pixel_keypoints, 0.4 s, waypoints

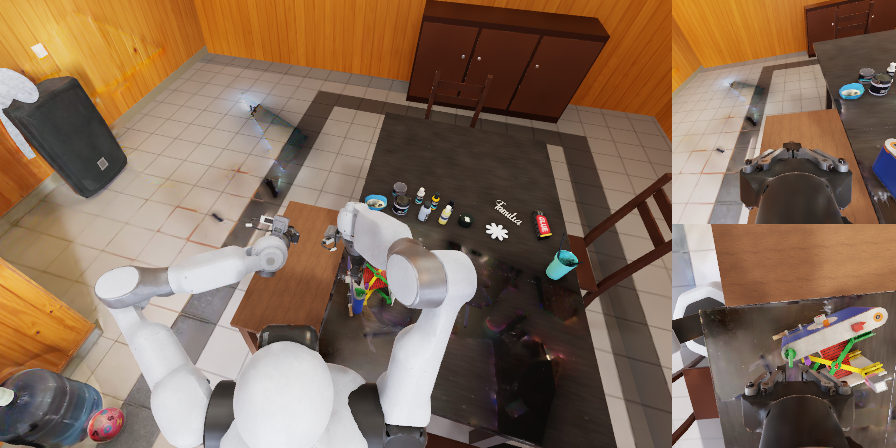R 77 188 1076, 9 66 75, 33 -73 60, 19. L -156 11 1163, 8 -23 97, 96 28 -2, 0. Camera 1162, 2 -63 -77

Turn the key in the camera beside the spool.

done
